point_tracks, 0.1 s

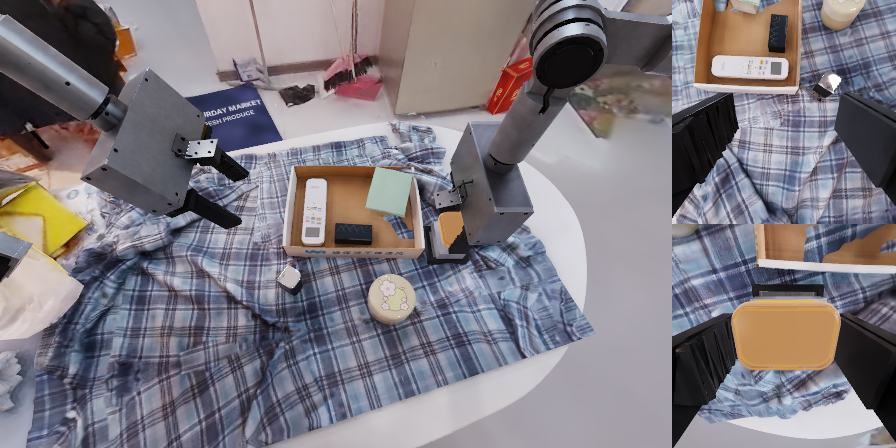R 197 6 528, 0 50 87, 0 -87 50, 63. L -149 -41 456, 50 43 76, 2 86 -50, 72. Base. Head 0 60. Camera 537, 0 -50 -86
0: (484.9, 183.6, 0.424)
1: (460.4, 250.9, 0.507)
2: (450.9, 206.7, 0.549)
10: (153.6, 143.4, 0.365)
11: (226.8, 223.3, 0.433)
12: (236.1, 170.3, 0.479)
base: (0.000, 0.000, 0.000)
head: (-0.001, 1.049)

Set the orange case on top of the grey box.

0: (485.1, 183.3, 0.424)
1: (460.7, 249.5, 0.508)
2: (451.1, 207.4, 0.548)
10: (153.4, 143.5, 0.365)
11: (226.7, 223.4, 0.433)
12: (235.9, 170.3, 0.479)
